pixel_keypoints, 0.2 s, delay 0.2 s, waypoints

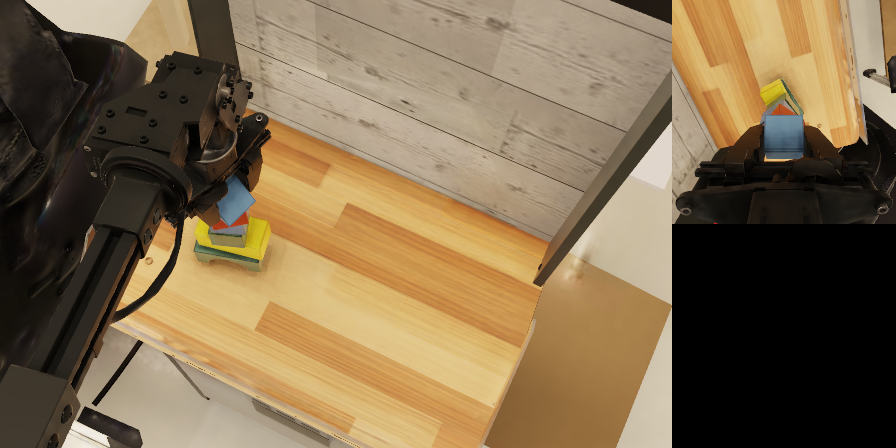R -84 -23 653, -1 36 93, -68 69 -27, 29. Camera 764, 0 -35 -94

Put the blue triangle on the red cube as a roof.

R368342500409427499371481502
